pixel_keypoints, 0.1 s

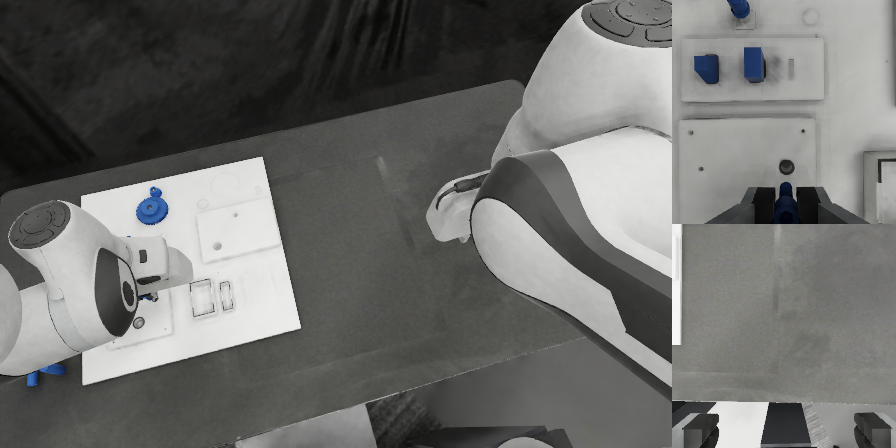R 201 -2 525, 3 46 89, 96 -27 11, 77. L -335 121 750, 2 43 90, 97 -23 9, 11. Camera 790, -1 -43 -90

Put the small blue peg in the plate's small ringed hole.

R702412500625515500702481501 L282569526321600522306606523
